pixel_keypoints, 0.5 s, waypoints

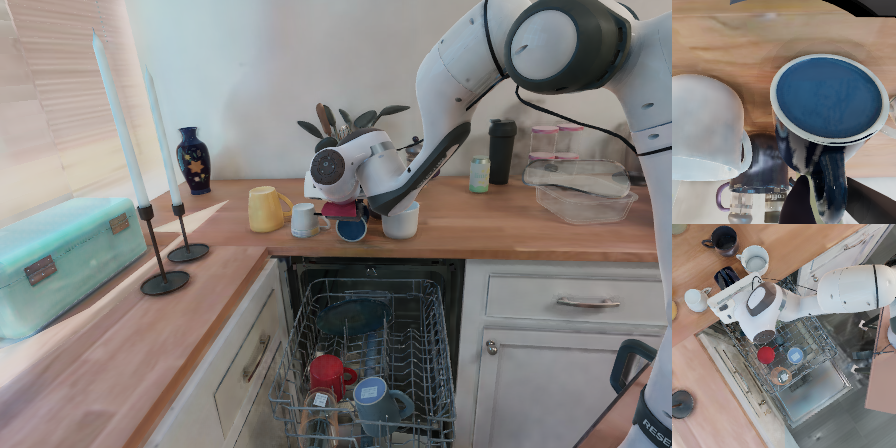R 46 -67 1055, 19 13 97, -98 -2 19, 26. Camera 446, -6 -92 -38

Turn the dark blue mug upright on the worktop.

R511414506526460486507460487
